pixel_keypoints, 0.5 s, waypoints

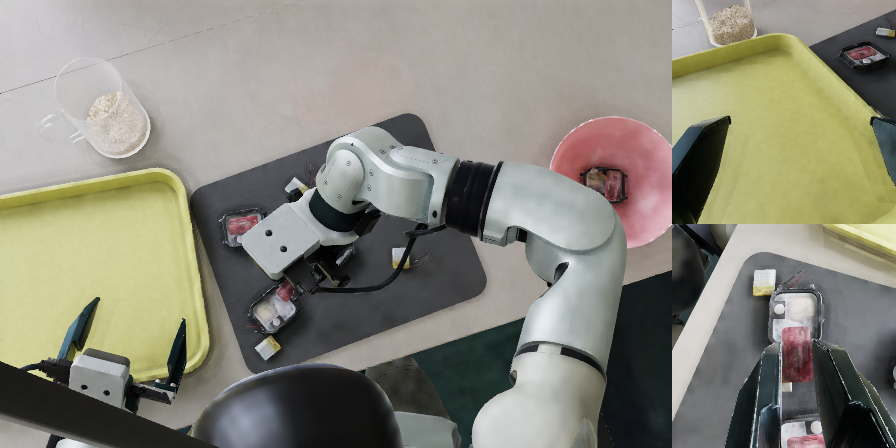R -43 58 911, -39 66 64, -65 -69 31, 14. L -194 93 905, 21 -85 48, 97 24 0, 82. Camera 946, 0 -19 -98

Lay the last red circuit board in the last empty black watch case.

R492491505451623507435593504 L262818500
